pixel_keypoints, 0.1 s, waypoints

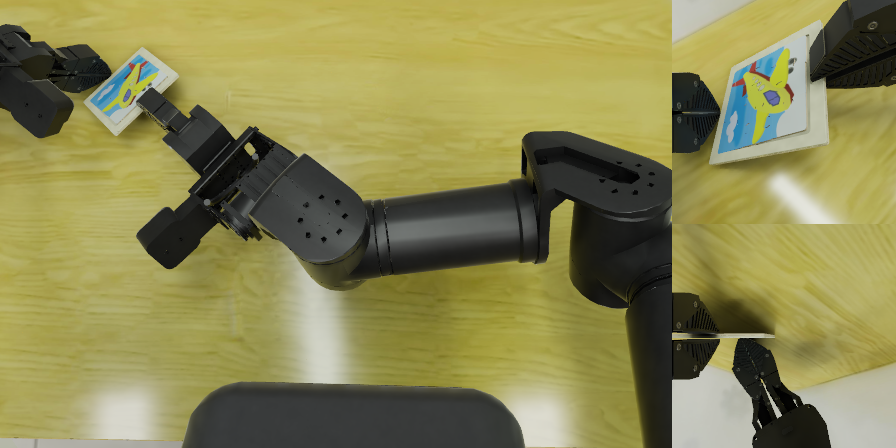R -229 -149 834, -60 -46 65, -41 -52 -75, 5. L -319 -207 897, 35 -21 91, -58 72 39, 0. Camera 857, -2 -17 -99

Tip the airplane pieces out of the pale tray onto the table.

R362379502323332500313316504 L195269500260278500267260500
